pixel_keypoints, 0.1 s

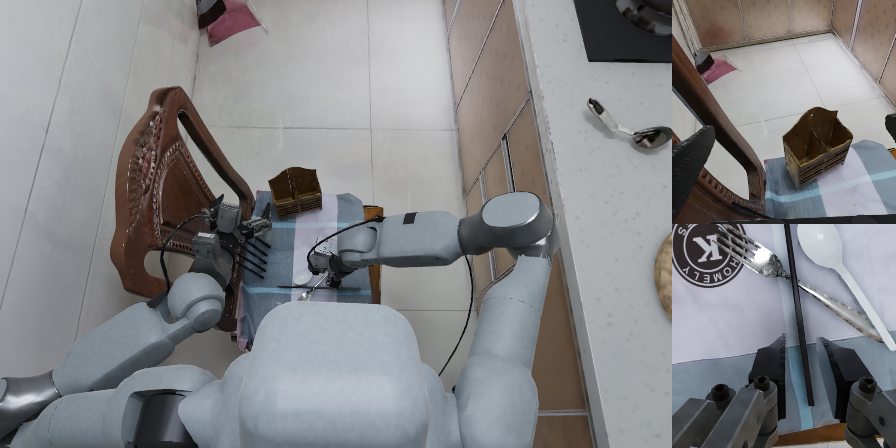R -19 156 1314, -20 36 91, 17 -90 40, 23. L -198 -56 1063, 15 -63 76, 98 17 -5, 100. Camera 1379, 1 -38 -92

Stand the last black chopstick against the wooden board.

R501566506494599505495572507 L394515500438470500385456500
